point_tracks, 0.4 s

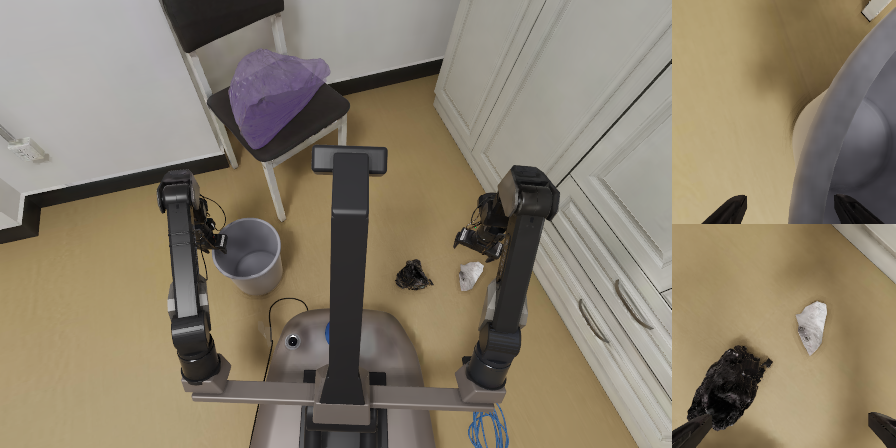R 412 87 1114, 2 43 90, 88 41 -22, 96. L -411 94 1256, 5 48 88, 100 0 -6, 55. Camera 1347, 0 -49 -87
0: (485.3, 237.1, 1.005)
1: (453.5, 244.7, 1.126)
2: (490.2, 261.0, 1.101)
10: (203.0, 235.8, 1.151)
11: (226.6, 251.5, 1.254)
12: (205.2, 251.4, 1.258)

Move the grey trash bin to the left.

0: (485.2, 237.2, 1.005)
1: (453.4, 244.8, 1.126)
2: (490.2, 261.1, 1.101)
10: (203.6, 235.8, 1.151)
11: (219.3, 251.5, 1.256)
12: (213.5, 251.5, 1.257)
